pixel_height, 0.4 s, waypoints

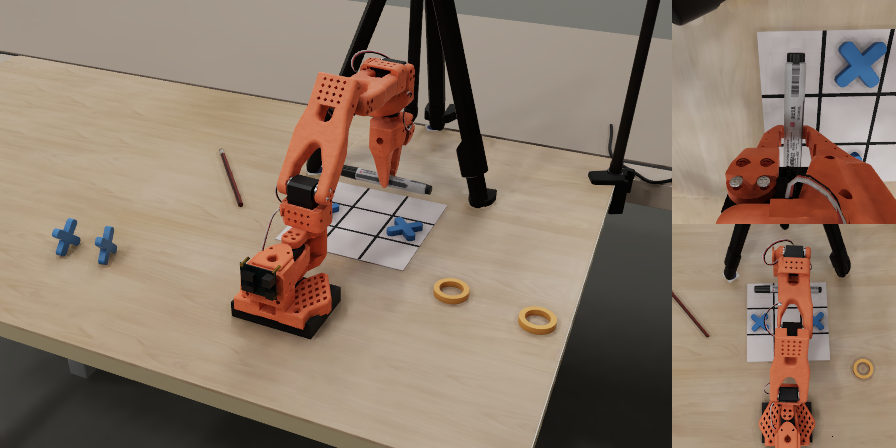R 74 522 1004, -1 100 0, -43 -1 -90, 15. Camera 565, 0 51 86, 100 0 0

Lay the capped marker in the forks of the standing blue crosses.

R373173048501501500485
